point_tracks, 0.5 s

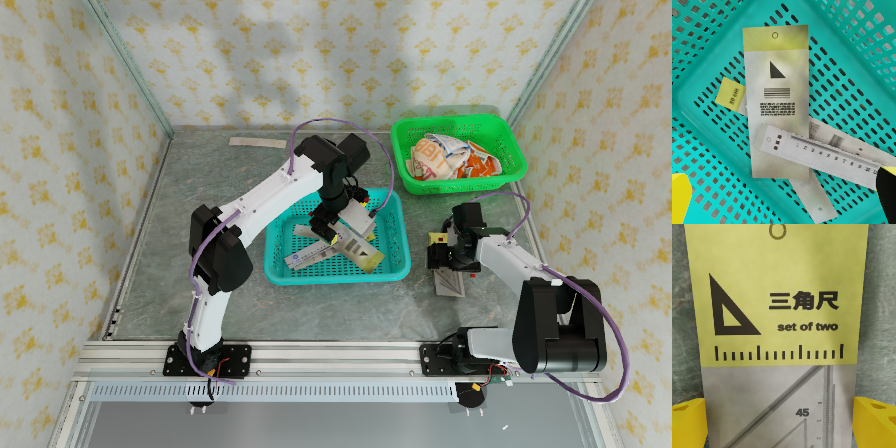R 303 105 902, 1 29 96, 100 5 -3, 73. L 22 -1 804, 24 53 81, -63 72 -29, 92. Camera 855, 0 -50 -87
0: (463.0, 253.6, 0.787)
1: (430.2, 261.7, 0.903)
2: (464.8, 263.5, 0.901)
10: (332.9, 193.4, 0.706)
11: (330.7, 240.5, 0.788)
12: (359.3, 207.2, 0.820)

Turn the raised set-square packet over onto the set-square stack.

0: (463.0, 253.3, 0.787)
1: (430.9, 261.2, 0.904)
2: (463.6, 262.9, 0.902)
10: (333.9, 194.5, 0.705)
11: (331.8, 242.9, 0.783)
12: (360.8, 209.8, 0.817)
